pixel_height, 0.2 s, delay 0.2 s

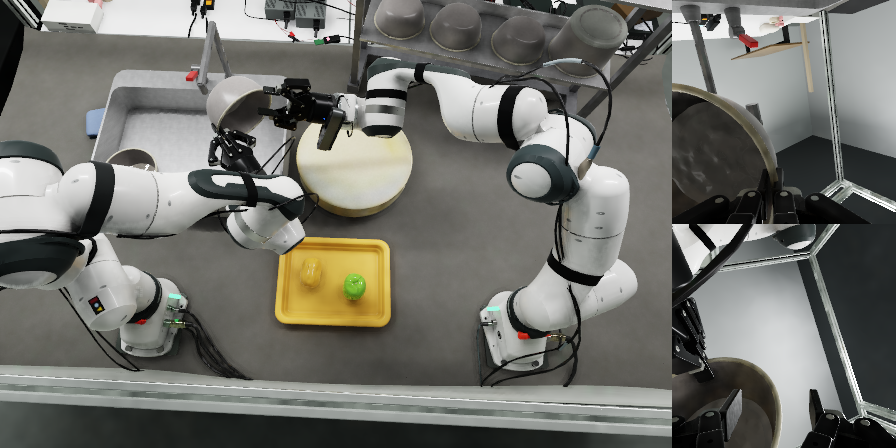R -158 798 609, -92 -37 -13, 32 -90 28, 60. L -280 857 573, -56 -11 82, -81 -15 -57, 8. Camera 1220, 1 94 35, 100 -1 0

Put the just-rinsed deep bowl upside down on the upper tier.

R253093425496499500499 L216128363499500502493
